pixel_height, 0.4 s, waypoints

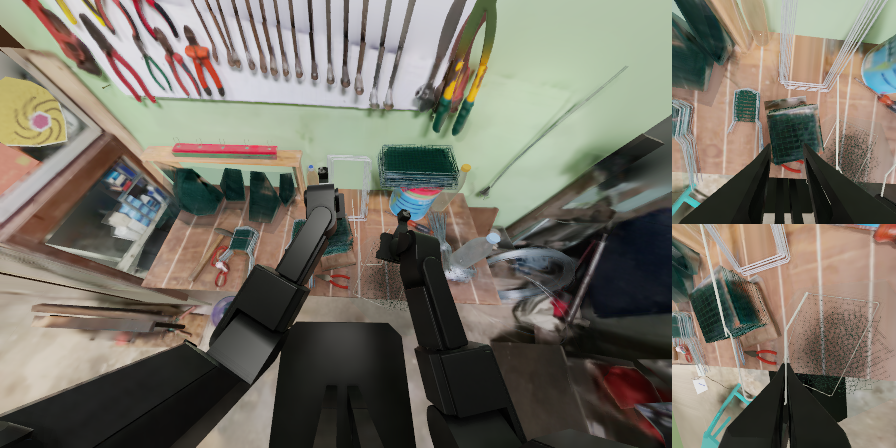R 137 555 230, -24 92 31, 95 29 -14, 1. L -29 508 334, 3 93 37, 100 -4 4, 36. Base. Camera 733, -1 86 50, 100 1 0

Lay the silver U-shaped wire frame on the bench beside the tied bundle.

R369248189502499503499 L332212225499499498499
